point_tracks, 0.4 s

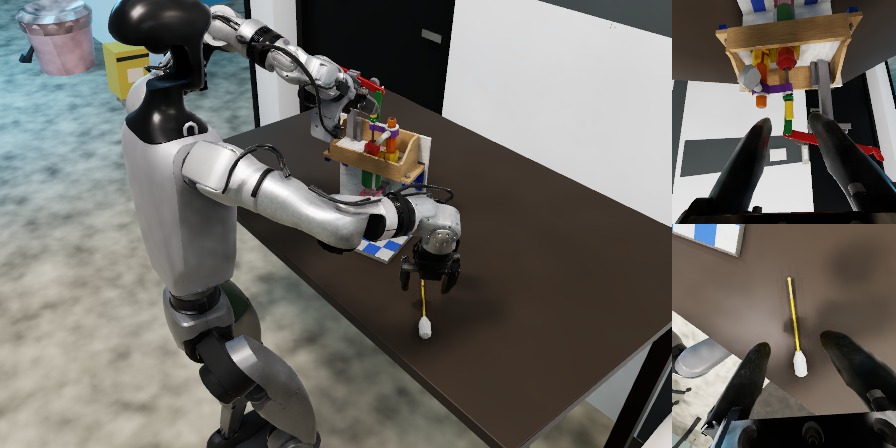R 158 111 1057, -3 63 77, 100 9 -3, 57. L 49 -219 1114, 47 12 88, -81 -35 48, 40. Camera 783, 0 -80 -60
0: (436.3, 245.5, 0.964)
1: (403.5, 284.5, 1.058)
2: (446.8, 288.6, 1.056)
10: (332.0, 86.0, 1.009)
11: (349.4, 102.4, 1.128)
12: (376.1, 110.5, 1.100)

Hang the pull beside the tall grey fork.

0: (436.9, 245.5, 0.964)
1: (404.7, 285.1, 1.058)
2: (448.0, 288.8, 1.055)
10: (332.1, 86.1, 1.009)
11: (349.2, 102.5, 1.129)
12: (376.2, 110.6, 1.100)
